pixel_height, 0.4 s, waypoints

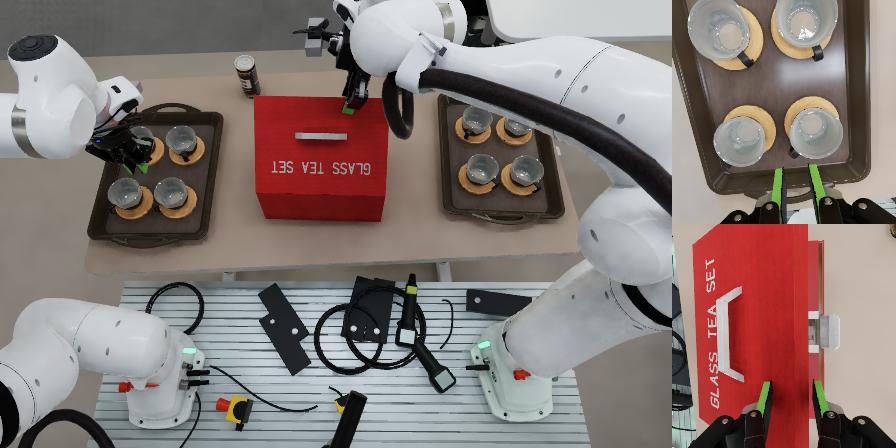R 17 704 610, -26 97 0, 3 0 100, 42. L -447 788 505, 0 100 0, 100 0 0, 24. Camera 959, -1 91 42, 100 1 0

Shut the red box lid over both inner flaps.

R348107203500500501499 L137166171500500500499
